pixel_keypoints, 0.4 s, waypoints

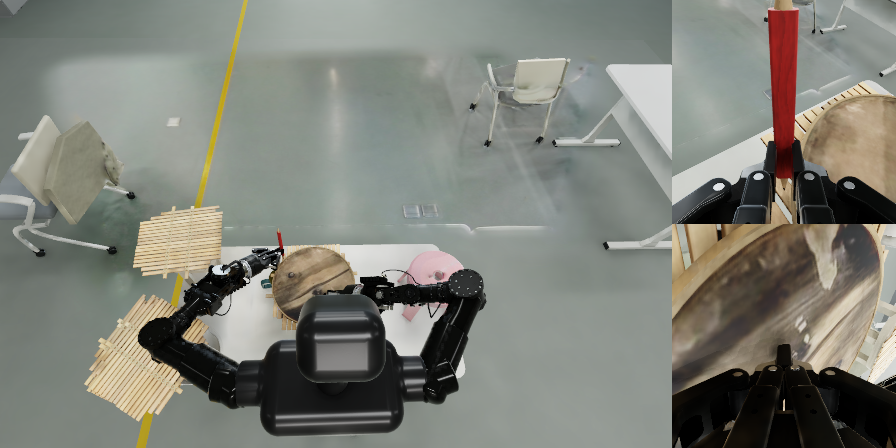R -34 257 1185, -69 15 70, -72 -25 -65, 0. L -211 102 1244, 61 -32 73, 78 40 -48, 13. Camera 1431, 2 -52 -85

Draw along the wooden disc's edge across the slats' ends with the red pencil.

R515605492492606493488606493 L410576484437555487434552482
